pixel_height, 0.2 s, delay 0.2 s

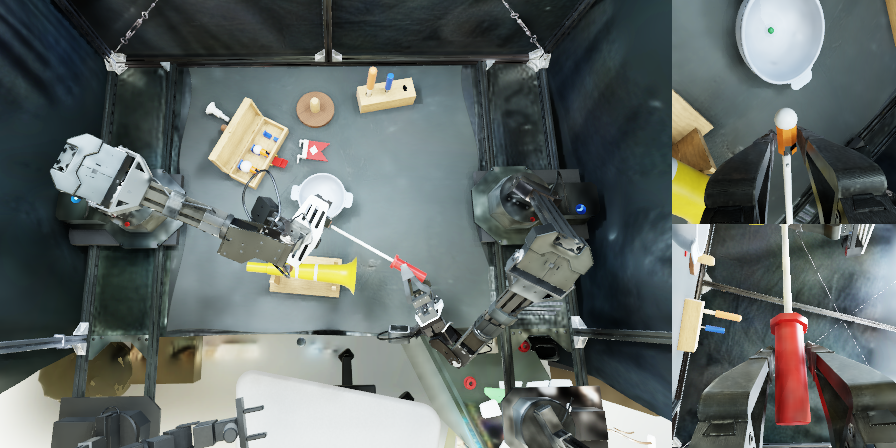R 157 897 96, -54 -16 82, -20 -93 -31, 21. L -21 894 196, 27 86 43, 43 -51 75, 14. Camera 1058, 1 98 21, 100 -1 0

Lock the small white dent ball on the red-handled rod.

R404267162504500497479 L323222164500500500486
